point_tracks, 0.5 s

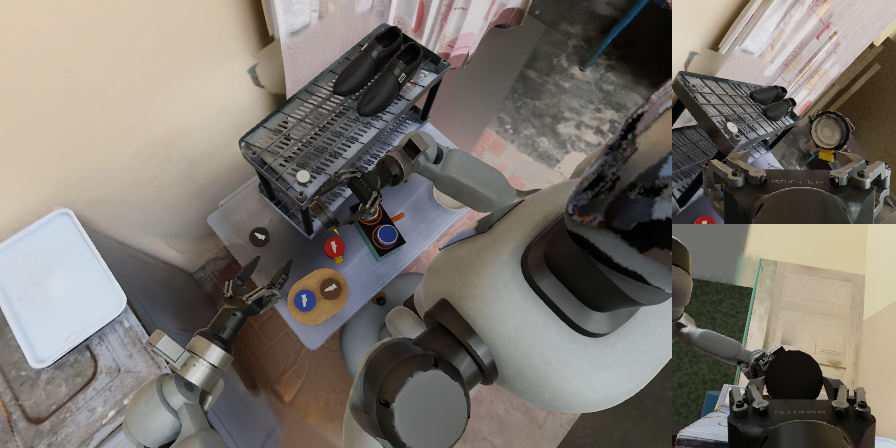R -13 -27 657, -71 49 -51, -62 -77 13, 70. L -118 64 649, 46 -74 49, 72 -2 -69, 102. Camera 1091, 0 -34 -94
0: (370.1, 183.9, 0.718)
1: (343.9, 228.1, 0.651)
2: (315.2, 192.7, 0.663)
10: (236.8, 311.2, 0.589)
11: (294.6, 258.8, 0.606)
12: (256.7, 255.5, 0.691)

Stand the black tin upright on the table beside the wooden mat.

0: (370.1, 183.9, 0.718)
1: (342.1, 225.9, 0.651)
2: (317.0, 194.9, 0.662)
10: (268.4, 295.6, 0.633)
11: (308.0, 244.9, 0.584)
12: (304.4, 242.1, 0.704)
